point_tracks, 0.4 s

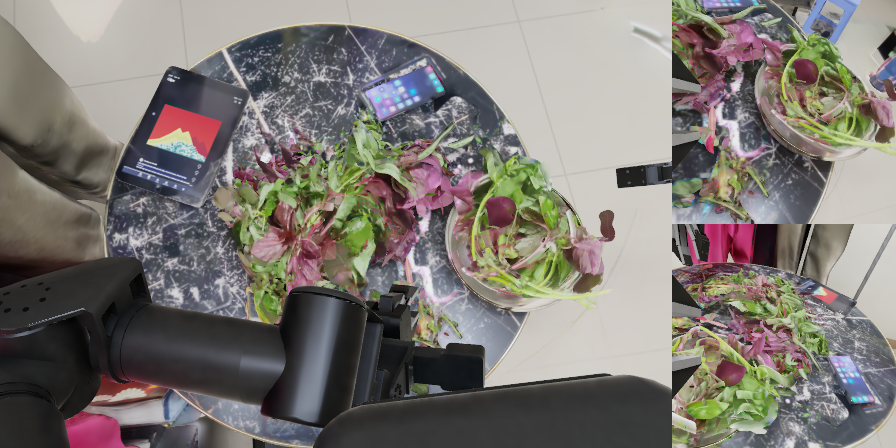R 395 -63 712, -80 7 60, 59 -11 80, 30. L 99 112 741, 39 -27 88, 8 96 26, 30. Camera 909, 0 -27 -96
0: (744.5, 164.0, 0.641)
1: (628.8, 177.2, 0.692)
2: (634.2, 175.9, 0.732)
10: (379.4, 345.6, 0.636)
11: (408.0, 321.2, 0.748)
12: (406.5, 287.9, 0.735)

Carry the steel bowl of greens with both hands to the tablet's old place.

0: (747.3, 154.5, 0.660)
1: (636.6, 173.0, 0.701)
2: (637.9, 174.2, 0.744)
10: (409.3, 359.3, 0.647)
11: (435.3, 332.5, 0.758)
12: (437.7, 300.5, 0.742)
